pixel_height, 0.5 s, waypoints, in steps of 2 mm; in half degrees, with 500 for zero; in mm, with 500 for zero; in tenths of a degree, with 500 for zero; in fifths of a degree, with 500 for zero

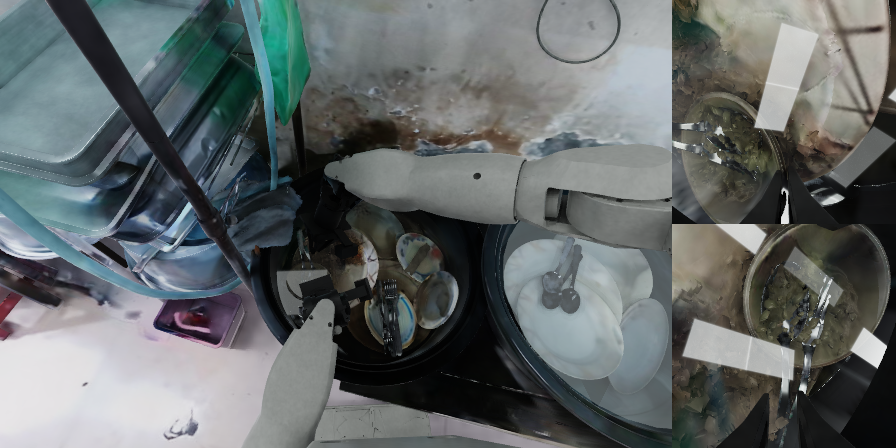R -47 719 342, -29 90 -32, -82 -41 -41, 17. L -34 737 223, -9 92 38, 31 39 -87, 4. Base. Head -3 60. Camera 1508, 0 87 49, 100 0 0

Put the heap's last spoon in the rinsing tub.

R314249391500500500499 L320299385500500500498 B500500500
